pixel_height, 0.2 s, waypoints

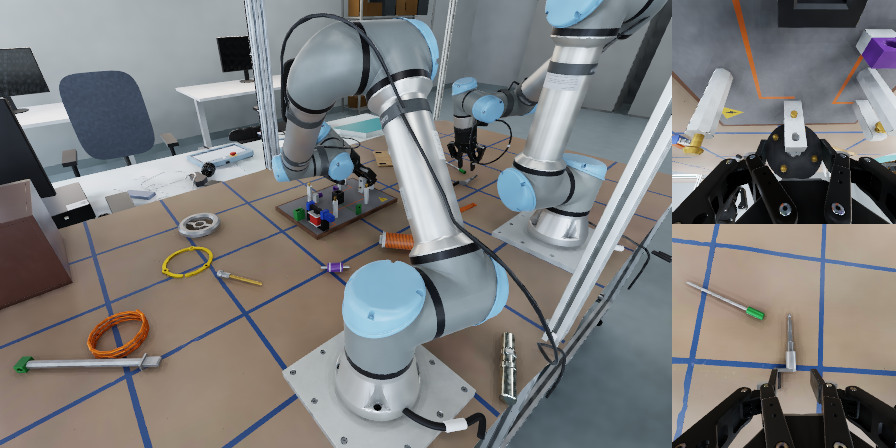R 492 499 1178, 26 96 11, 69 -10 -72, 45. L 109 515 1117, 54 70 46, -65 -1 76, 70. Camera 579, -1 54 84, 100 1 0

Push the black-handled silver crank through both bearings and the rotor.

R467166080500500500499 L367179061500500500460
